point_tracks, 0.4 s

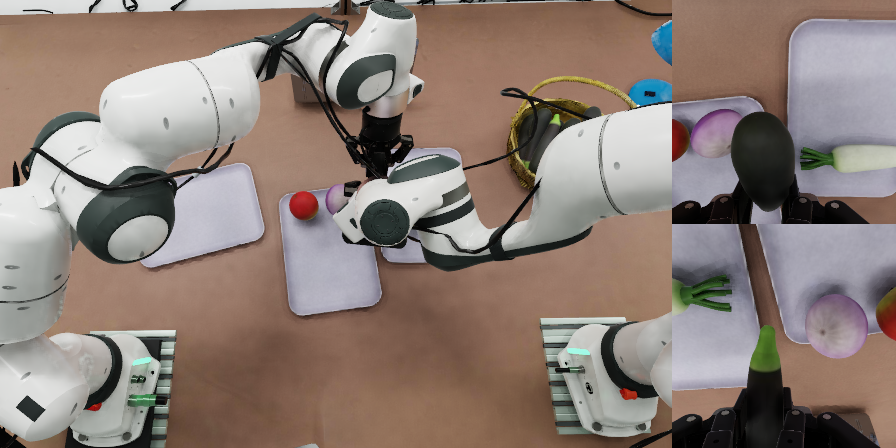R 87 -84 963, 4 -23 97, -100 -7 3, 31. L 88 -116 955, 1 59 80, 100 -2 1, 36. Camera 1025, 0 -32 -95
0: (378.7, 194.6, 0.846)
1: (387.6, 186.2, 0.962)
2: (364.1, 184.7, 0.963)
10: (380.8, 127.8, 0.858)
11: (389.5, 170.2, 0.955)
12: (363.6, 170.6, 0.955)

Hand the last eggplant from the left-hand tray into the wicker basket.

0: (379.2, 196.8, 0.849)
1: (380.9, 188.4, 0.966)
2: (371.8, 187.8, 0.966)
10: (381.4, 126.2, 0.855)
11: (382.1, 168.9, 0.952)
12: (372.8, 169.1, 0.952)
